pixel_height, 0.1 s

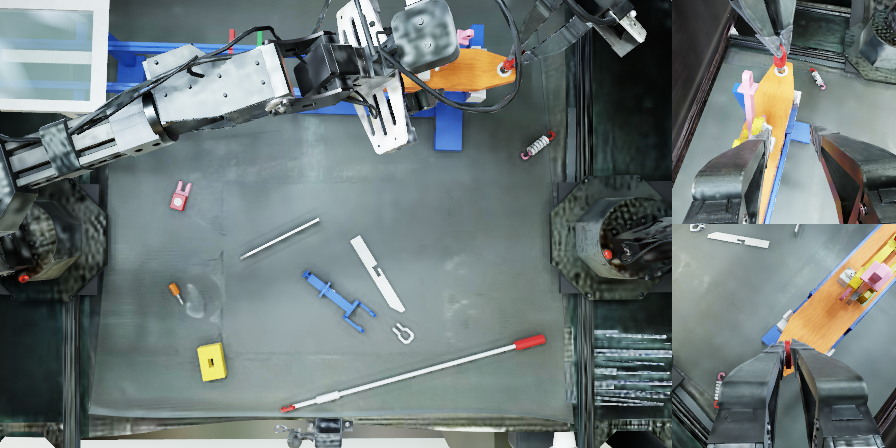R 219 587 211, -52 71 -47, -68 -1 73, 3. L 107 554 176, 76 62 21, 27 0 -96, 30. Camera 839, 0 100 2, 100 0 0

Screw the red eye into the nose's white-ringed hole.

R515060246499501500497 L431077285500500500501
